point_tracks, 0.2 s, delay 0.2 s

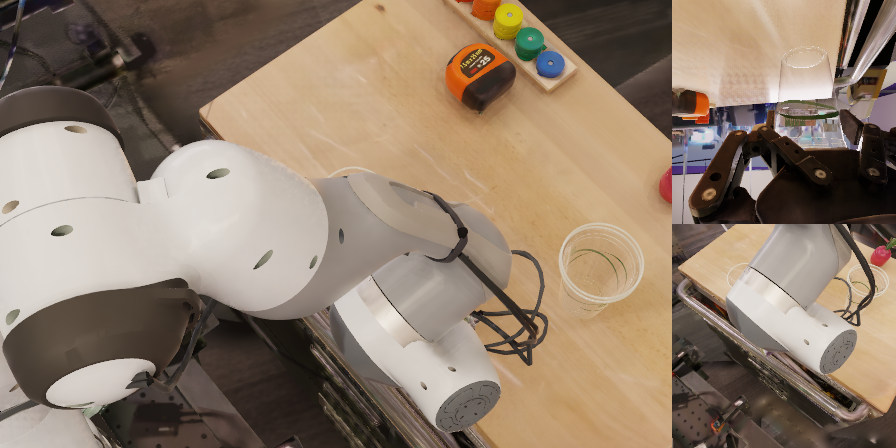R 22 -8 1287, -29 -52 80, -94 29 -15, 75. Camera 1231, 0 -43 -90
0: (387.7, 273.8, 1.191)
1: (391.7, 205.7, 1.294)
2: (316.6, 229.0, 1.280)

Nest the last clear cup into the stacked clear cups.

0: (413.5, 259.1, 1.138)
1: (415.3, 189.2, 1.242)
2: (337.6, 213.3, 1.227)
